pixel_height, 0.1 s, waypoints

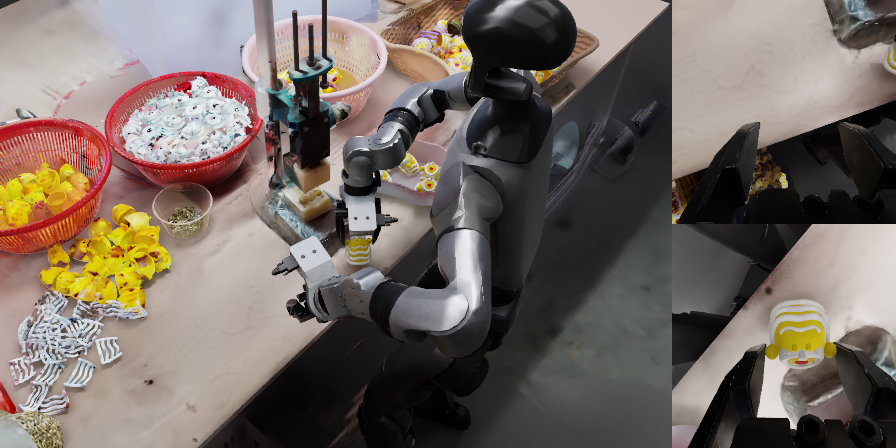R 40 948 853, 2 99 -17, -100 1 -5, 48. L -43 892 673, -30 77 57, 88 -1 47, 58. Camera 1004, 0 73 68, 100 0 0

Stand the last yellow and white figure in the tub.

R384215073494520500486 L309300112500500500499
